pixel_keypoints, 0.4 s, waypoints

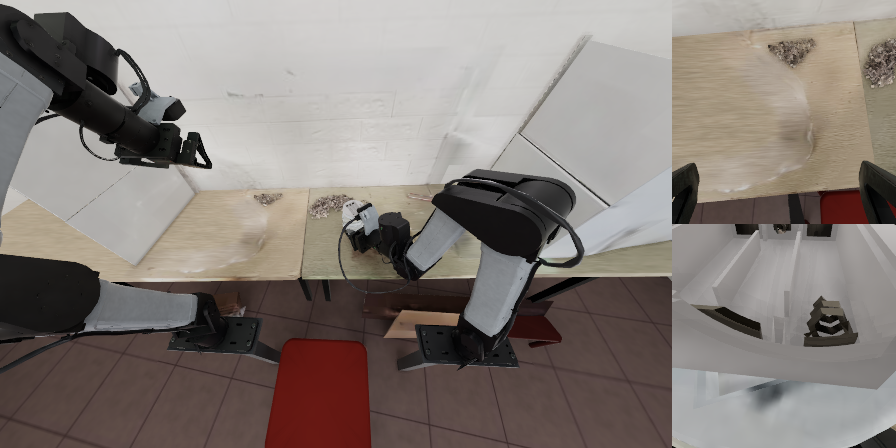R 62 9 661, -54 -34 77, 80 -49 34, 66. L -331 -133 438, 6 17 98, 100 4 -6, 98. Camera 569, -2 -63 -78

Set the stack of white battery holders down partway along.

R537536550506523546520508539 L290356500
